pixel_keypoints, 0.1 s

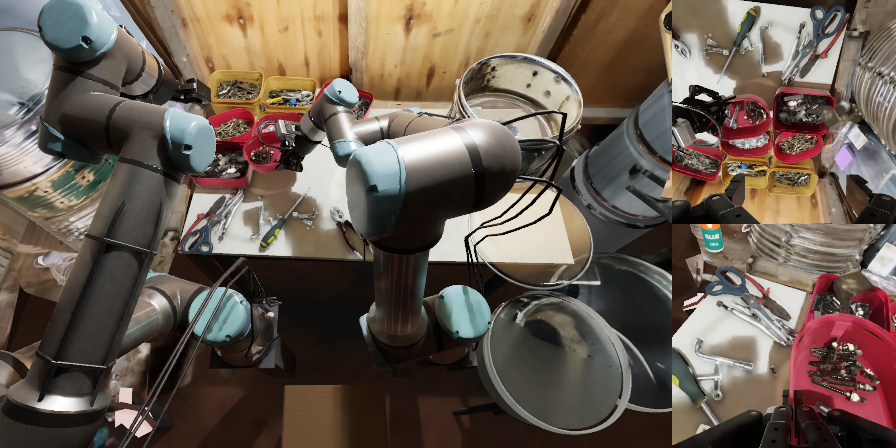R -159 -165 1054, -57 42 70, -26 -91 33, 3. L -312 -241 751, 0 -2 100, -100 5 0, 88. Camera 982, -2 -45 -89

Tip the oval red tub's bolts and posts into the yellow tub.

R466378501446418502444411500
